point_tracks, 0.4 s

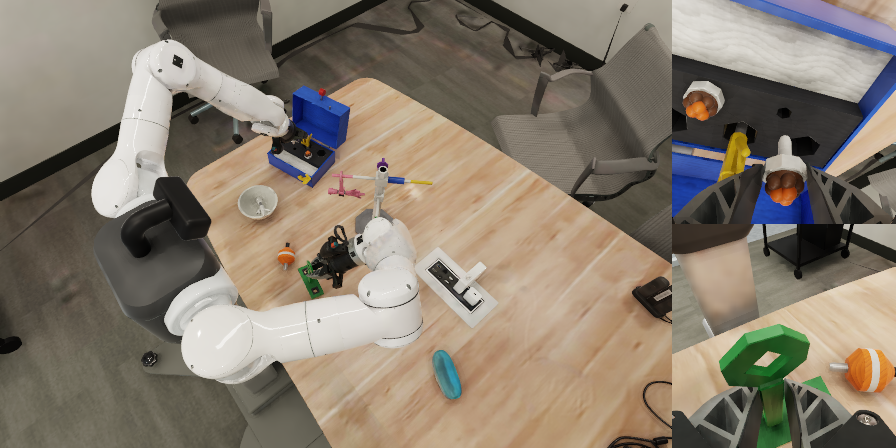R -68 137 1104, -79 40 47, -10 -83 54, 14. L -148 -299 1377, 15 3 99, -96 -25 16, 26. Camera 1146, 0 -51 -86
0: (346.1, 258.0, 1.047)
1: (311.7, 279.4, 1.095)
2: (310.9, 268.3, 1.113)
10: (282.8, 127.7, 1.259)
11: (286.5, 135.6, 1.381)
12: (299.1, 138.4, 1.374)

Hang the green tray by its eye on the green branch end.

0: (345.2, 257.1, 1.045)
1: (310.3, 276.1, 1.096)
2: (310.1, 267.2, 1.111)
10: (282.9, 127.7, 1.259)
11: (287.5, 135.8, 1.380)
12: (298.3, 138.3, 1.374)
